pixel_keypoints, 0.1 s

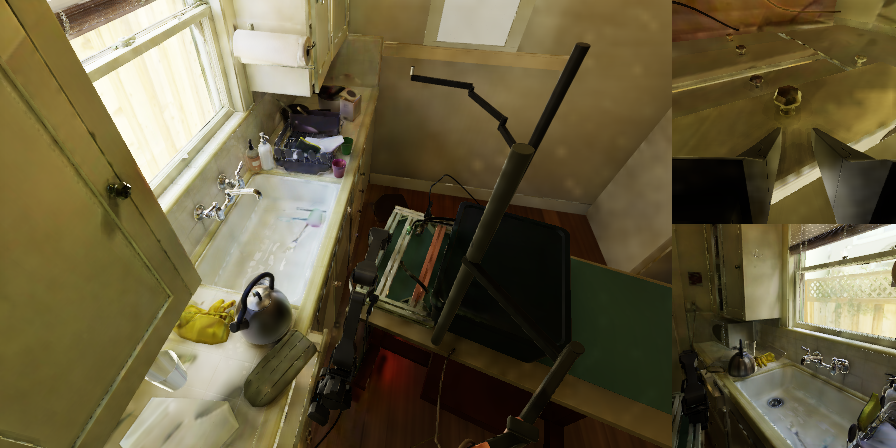R -75 600 1056, -51 77 39, -19 34 -92, 27. Camera 1250, 0 -68 -73

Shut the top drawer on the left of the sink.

R491739501474760501471779501
